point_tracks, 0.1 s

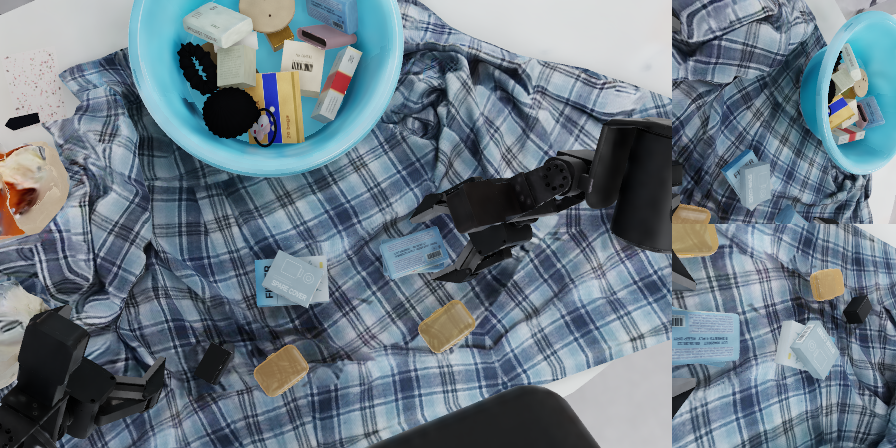R 114 27 1061, -65 37 66, -33 -93 19, 65. L -226 114 929, 33 -47 82, 88 46 -9, 105. Camera 1093, 0 -20 -98
0: (509.9, 208.3, 0.981)
1: (443.9, 279.5, 1.053)
2: (419.3, 213.3, 1.069)
10: (52.8, 405.1, 0.831)
11: (172.3, 360.9, 0.924)
12: (69.6, 304.2, 0.935)

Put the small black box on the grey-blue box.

0: (525.9, 198.2, 0.960)
1: (457.4, 271.6, 1.032)
2: (432.0, 204.0, 1.048)
10: (81.7, 424.4, 0.845)
11: (191.8, 376.8, 0.938)
12: (100.1, 326.0, 0.949)
